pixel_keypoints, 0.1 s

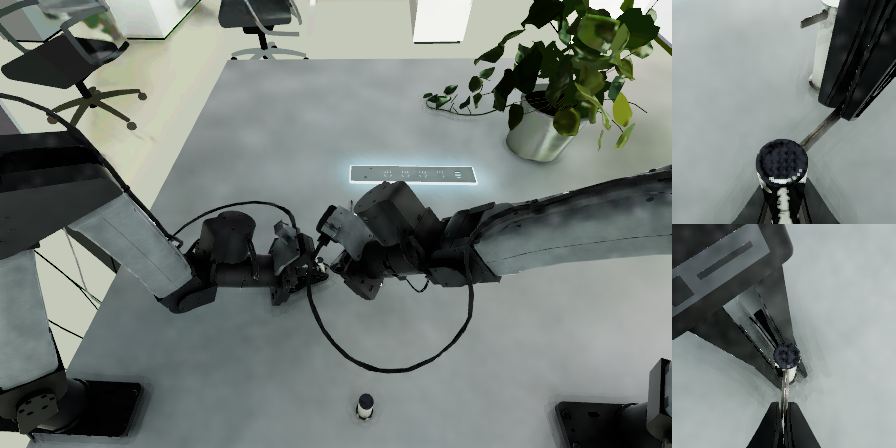R 2 73 573, -61 21 76, 45 -71 55, 5. L -30 89 623, 89 9 45, 23 76 -61, 14. Camera 565, -3 -62 -78

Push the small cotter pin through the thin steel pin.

R549541511494567506498553502 L420570500485579507483566493
